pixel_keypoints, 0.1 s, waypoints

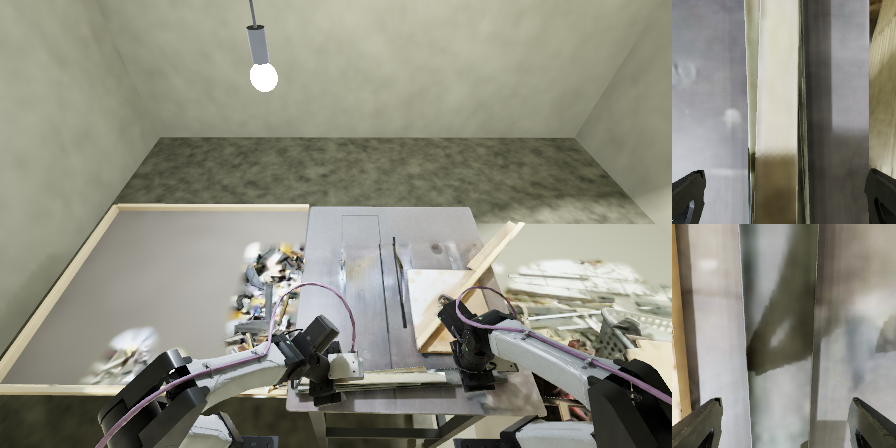R 333 375 778, 19 67 71, 5 72 -69, 64. L 12 385 766, 53 57 62, 3 72 -69, 83. Camera 869, -1 -68 -73

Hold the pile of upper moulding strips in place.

R635698512625699508635746516 L480712514508762519506702510
